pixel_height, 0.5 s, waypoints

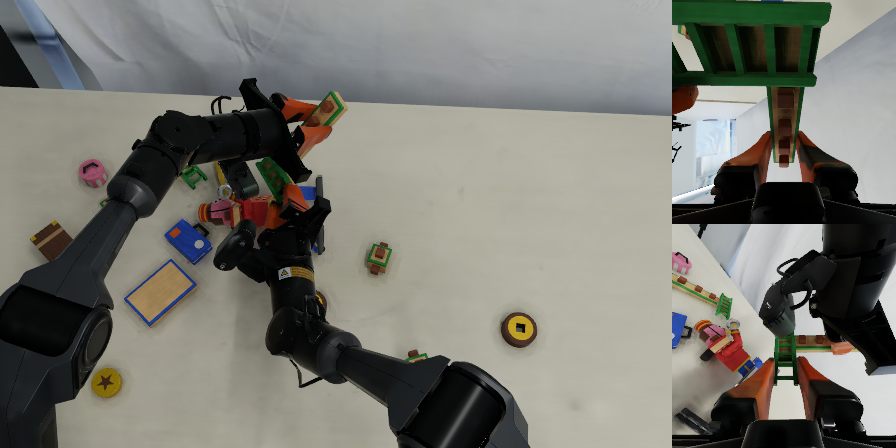R -73 819 457, -12 24 96, 61 -75 27, 31. L -30 763 551, 75 46 48, -49 -10 87, 31. Camera 989, 0 89 46, 100 0 0

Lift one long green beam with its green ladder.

R284202170500500500515 L314123227501500500469
